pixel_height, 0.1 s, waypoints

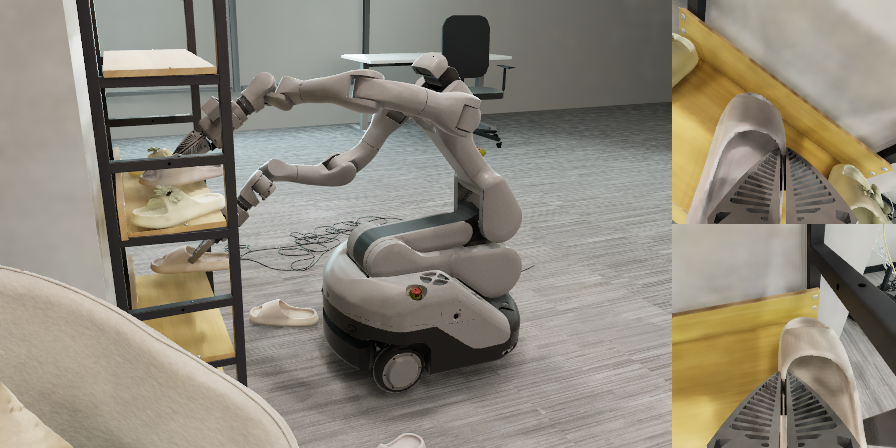R -476 782 1802, -68 70 -22, -21 11 97, 3. L -460 410 1655, -77 56 -31, -61 -49 63, 3. Base. Head 0 43. Camera 1174, 0 34 94, 100 0 0

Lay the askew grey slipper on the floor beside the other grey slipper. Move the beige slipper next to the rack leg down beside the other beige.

R193259393500500500497 L176160764501500500497 B500500500
